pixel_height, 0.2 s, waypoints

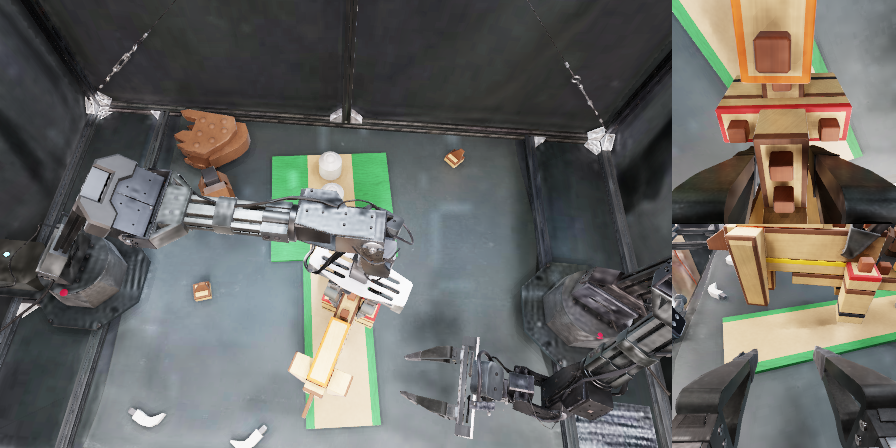R 131 780 103, -95 25 20, 20 -2 98, 48. L 30 719 202, -11 99 -13, 91 4 -42, 31. Camera 867, 1 90 44, 100 -1 0

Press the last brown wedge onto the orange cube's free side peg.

R406369083498505499499 L350326137494506500469
